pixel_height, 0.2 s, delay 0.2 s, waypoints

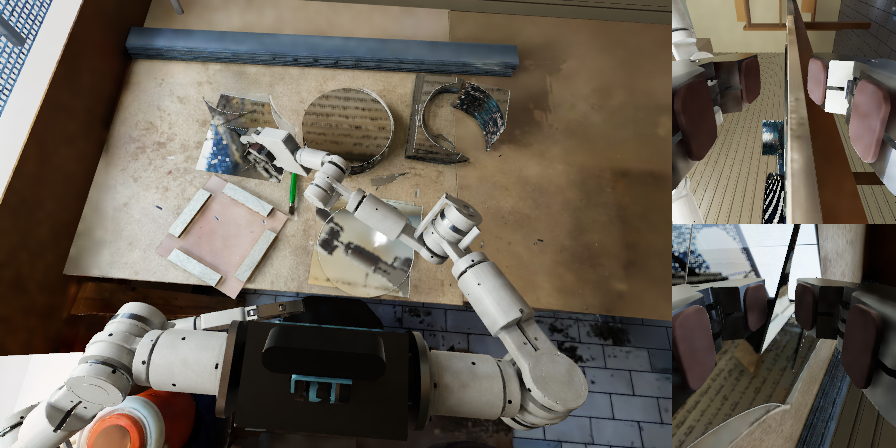R -295 1048 639, -69 53 48, -42 -84 33, 30. L -101 1083 87, 98 -1 18, 1 100 3, 51. Camera 1088, 1 95 31, 100 -1 0

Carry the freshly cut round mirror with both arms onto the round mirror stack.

R251143049500499499520 L301307005500500500499
